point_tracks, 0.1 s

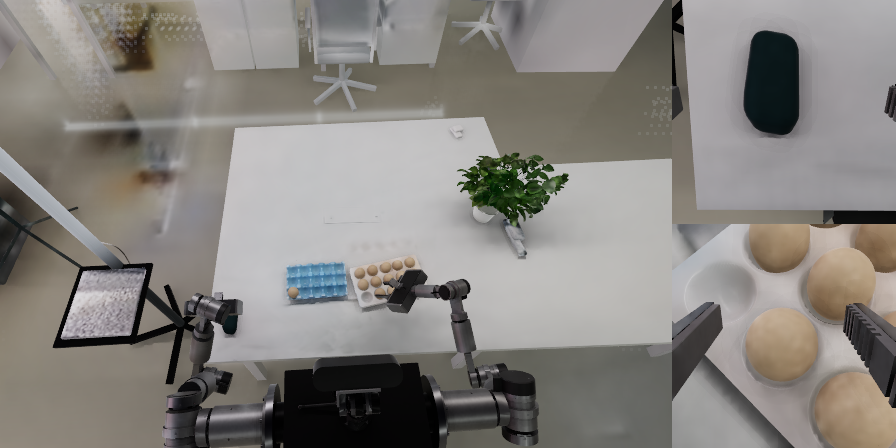R 175 250 1418, -55 12 83, 54 -70 46, 55. L -385 305 1297, -3 30 95, 100 -3 4, 92. Camera 1393, 0 -55 -83
0: (404.1, 290.4, 1.319)
1: (377.2, 297.3, 1.401)
2: (386.7, 282.0, 1.436)
10: (215.7, 308.6, 1.182)
11: (241.7, 310.9, 1.299)
12: (209.2, 312.1, 1.295)

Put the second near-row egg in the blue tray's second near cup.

0: (403.4, 292.0, 1.327)
1: (376.9, 298.6, 1.410)
2: (386.5, 283.5, 1.444)
10: (216.3, 308.2, 1.183)
11: (242.3, 310.6, 1.299)
12: (209.8, 311.8, 1.295)
